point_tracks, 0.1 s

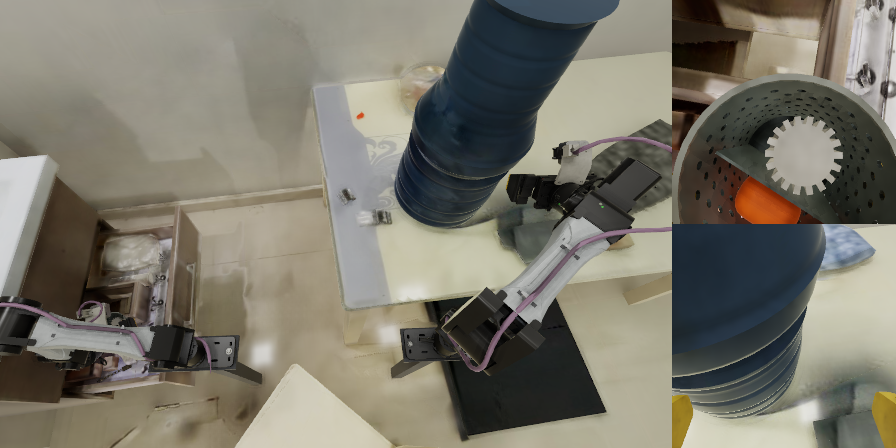R 429 -96 726, -3 -49 87, 100 -2 2, 94. L -673 321 1052, -19 -7 98, 94 -30 16, 76. Camera 1286, 0 -48 -88
0: (575.1, 203.7, 0.621)
1: (512.3, 179.2, 0.725)
2: (566.0, 178.0, 0.727)
10: (96.7, 345.4, 0.935)
11: (132.3, 323.5, 1.060)
12: (99.5, 334.5, 1.045)

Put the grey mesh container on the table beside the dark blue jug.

10: (96.6, 344.4, 0.930)
11: (131.8, 322.7, 1.055)
12: (101.6, 332.7, 1.042)
